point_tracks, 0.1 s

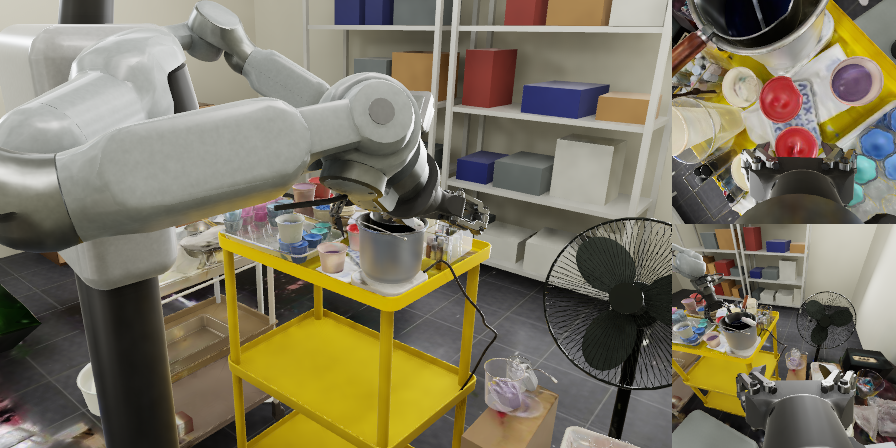R 147 5 755, 39 29 88, 89 13 -44, 89. L 62 22 1363, 18 92 36, -97 22 -9, 89. Camera 536, 0 -94 -34
0: (422.1, 198.4, 0.650)
1: (406.1, 222.6, 0.778)
2: (484.5, 233.2, 0.731)
10: (353.4, 187.0, 1.319)
11: (339.9, 237.7, 1.358)
12: (382.7, 227.9, 1.368)

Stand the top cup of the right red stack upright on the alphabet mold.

10: (347.5, 160.8, 1.303)
11: (333.8, 212.9, 1.342)
12: (377.4, 203.2, 1.351)
